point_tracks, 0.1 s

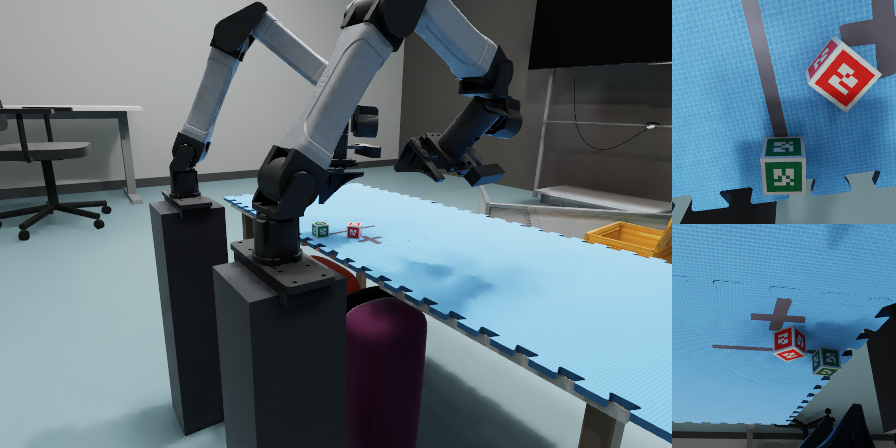R 155 -124 871, -46 61 65, -73 16 -66, 74. L -49 -67 990, -6 96 26, 39 26 -88, 74. Camera 312, 1 -96 -27
0: (446.2, 120.8, 0.793)
1: (423.5, 163.5, 0.903)
2: (395.8, 166.4, 0.840)
10: (317.9, 144.5, 0.958)
11: (322.6, 199.8, 0.948)
12: (308.9, 191.8, 1.031)

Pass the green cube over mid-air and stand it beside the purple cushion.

0: (446.2, 120.9, 0.793)
1: (423.5, 163.6, 0.902)
2: (395.8, 166.5, 0.840)
10: (321.1, 166.5, 0.975)
11: (327.5, 221.1, 0.966)
12: (313.0, 211.6, 1.049)
